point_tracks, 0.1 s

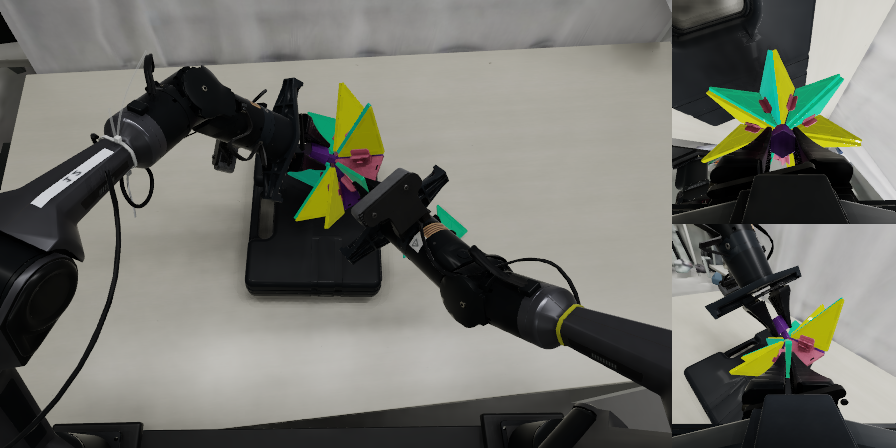R 38 -50 657, -51 -54 67, 75 -65 5, 4. L -28 -100 695, 62 16 77, 17 -98 7, 26. Camera 762, 4 -44 -90
0: (419.2, 236.3, 0.576)
1: (357.4, 193.1, 0.656)
2: (370.6, 181.6, 0.657)
10: (254.1, 128.3, 0.602)
11: (319.3, 138.7, 0.696)
12: (313.8, 169.8, 0.693)

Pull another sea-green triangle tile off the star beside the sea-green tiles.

0: (449.6, 261.8, 0.549)
1: (381.3, 208.4, 0.623)
2: (393.0, 198.4, 0.624)
10: (254.3, 128.1, 0.603)
11: (317.8, 147.2, 0.696)
12: (315.5, 160.7, 0.694)
